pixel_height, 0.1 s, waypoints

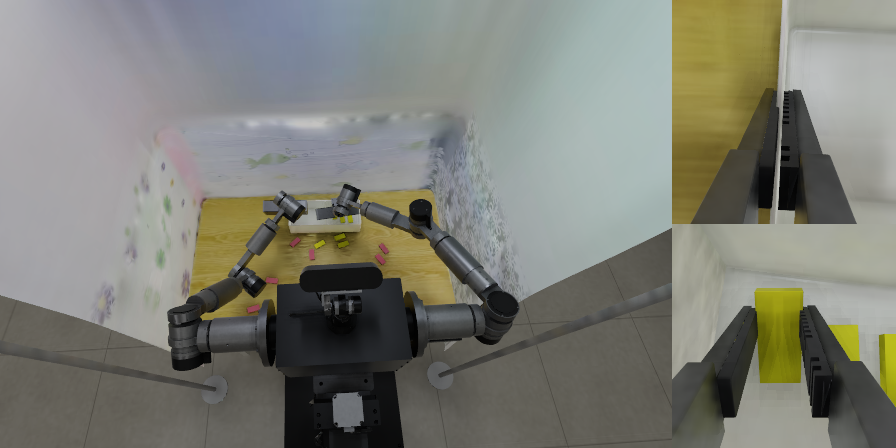R -9 1302 751, -8 87 49, 99 0 16, 19. L -193 1277 729, -3 94 34, 100 2 3, 2. Camera 1338, 0 88 47, 100 0 0

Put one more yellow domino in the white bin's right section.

R334214025500500500481 L290214061499499501498
